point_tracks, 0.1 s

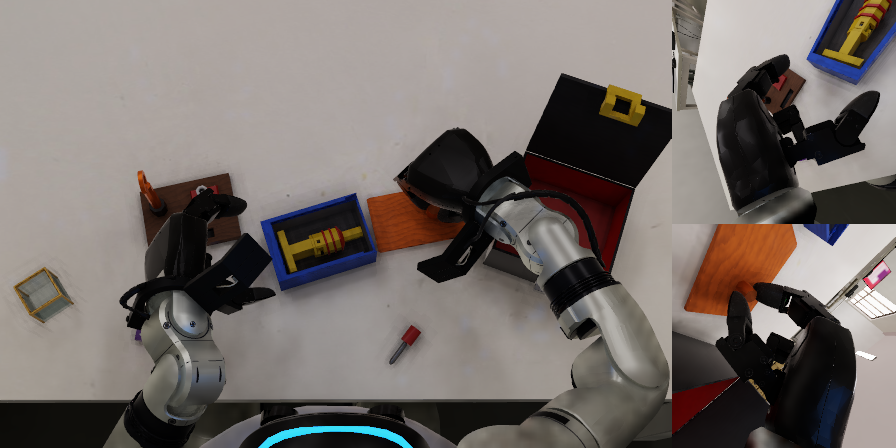R 120 -23 918, 9 25 97, -83 -52 21, 12, tips 6 76 128, 5 96 125, -40 44 61. L -91 25 846, 74 -2 68, 32 89 -33, 88, tips -10 -32 131, -11 -137 134, -41 -42 56. Camera 874, -1 -34 -94
0: (441.2, 173.7, 0.802)
1: (448.0, 211.8, 0.914)
2: (425.2, 198.1, 0.921)
3: (0.006, 0.076, 0.128)
4: (0.005, 0.096, 0.125)
5: (-0.040, 0.044, 0.061)
10: (155.6, 251.1, 0.764)
11: (267.9, 291.6, 0.828)
12: (239.4, 203.5, 0.863)
13: (-0.010, -0.032, 0.131)
14: (-0.011, -0.137, 0.134)
15: (-0.041, -0.042, 0.056)

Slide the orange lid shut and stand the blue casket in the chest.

0: (443.4, 167.9, 0.788)
1: (445.3, 204.7, 0.902)
2: (430.7, 196.0, 0.906)
10: (168.4, 252.3, 0.781)
11: (277.7, 294.6, 0.845)
12: (248.6, 202.7, 0.881)
13: (-0.010, -0.033, 0.131)
